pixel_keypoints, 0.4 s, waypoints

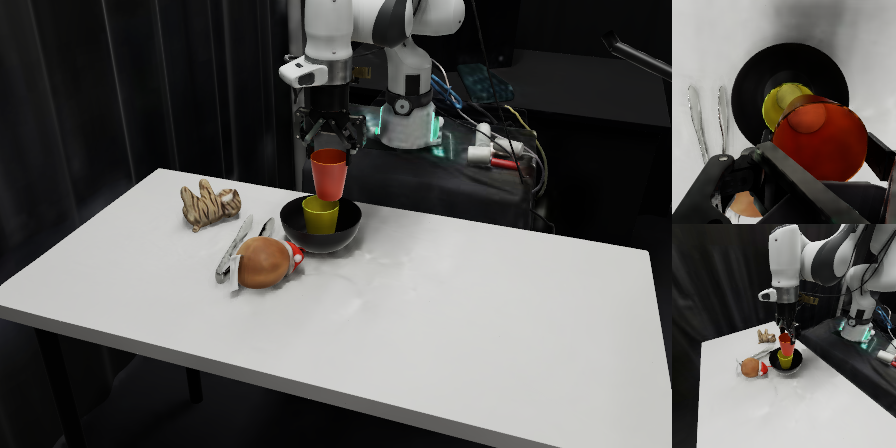R -12 -127 1322, -1 86 51, 95 16 -27, 77. Camera 756, 1 -86 -51

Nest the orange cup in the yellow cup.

R487320502474402498501408506
